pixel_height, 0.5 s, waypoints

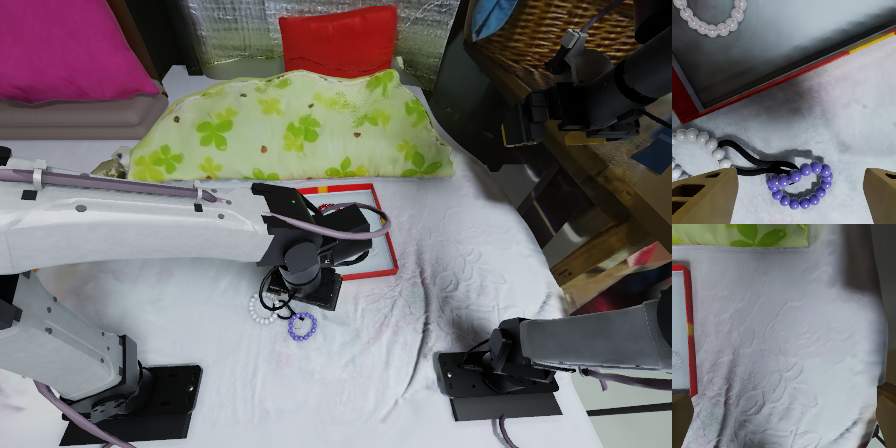R 333 247 371, -3 88 47, 100 -1 7, 94. L -39 482 213, 1 99 15, 97 3 -25, 63. Camera 556, 3 79 61, 100 -3 0

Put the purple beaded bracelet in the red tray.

R543138310500500500501 L300314065505458499503
